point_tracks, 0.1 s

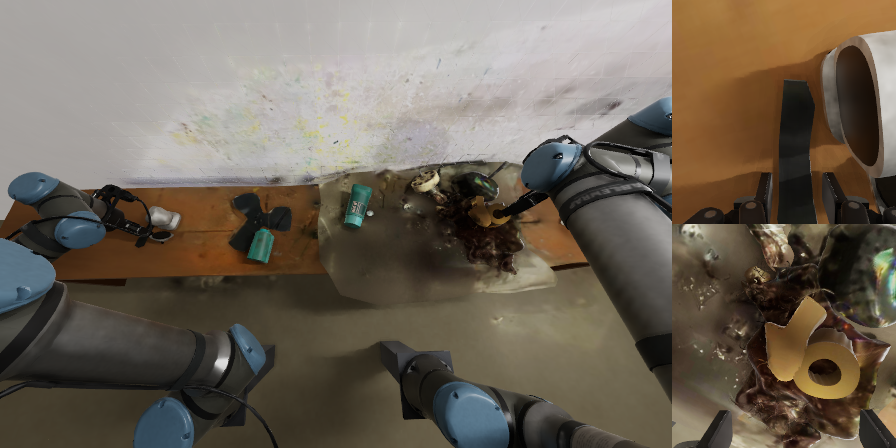R 504 -50 618, -3 34 94, 86 -48 20, 87. L -679 29 773, -1 34 94, 95 30 -10, 39. Camera 757, 1 -34 -94
0: (556.1, 184.8, 0.505)
1: (501.4, 215.3, 0.607)
2: (527.7, 197.7, 0.628)
10: (110.9, 219.8, 0.660)
11: (150.7, 234.6, 0.769)
12: (136.5, 229.6, 0.776)

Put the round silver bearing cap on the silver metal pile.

0: (556.1, 184.8, 0.505)
1: (501.3, 215.4, 0.607)
2: (527.8, 197.7, 0.628)
10: (98.2, 214.6, 0.623)
11: (141.2, 231.5, 0.733)
12: (127.1, 225.2, 0.740)
